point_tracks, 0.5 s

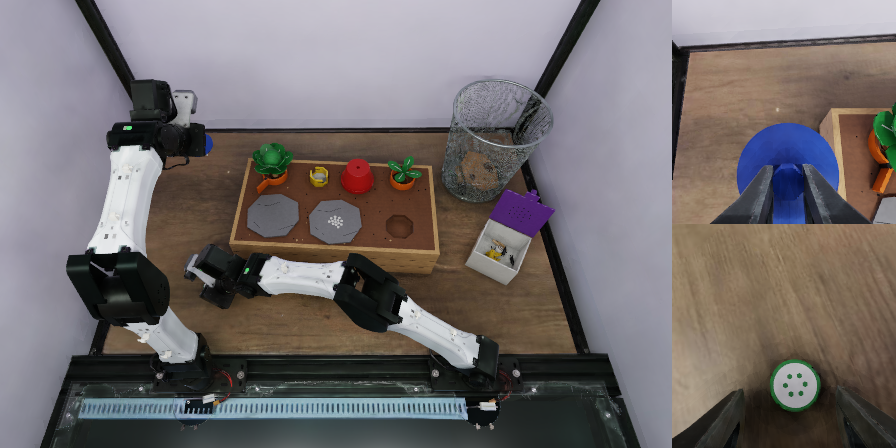R -309 159 985, -60 24 76, 31 -81 50, 47. L -316 -189 882, 4 -21 98, 100 5 -4, 15. Camera 938, 0 -53 -85
0: (231.6, 281.5, 0.894)
1: (205.9, 299.7, 0.969)
2: (218.3, 276.0, 1.002)
10: (170.1, 139.3, 0.765)
11: (202.2, 139.8, 0.882)
12: (187.0, 139.2, 0.883)

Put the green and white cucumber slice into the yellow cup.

0: (230.2, 280.5, 0.896)
1: (205.7, 294.1, 0.974)
2: (214.0, 278.5, 0.997)
10: (170.2, 139.3, 0.765)
11: (199.1, 139.7, 0.882)
12: (190.3, 139.4, 0.883)
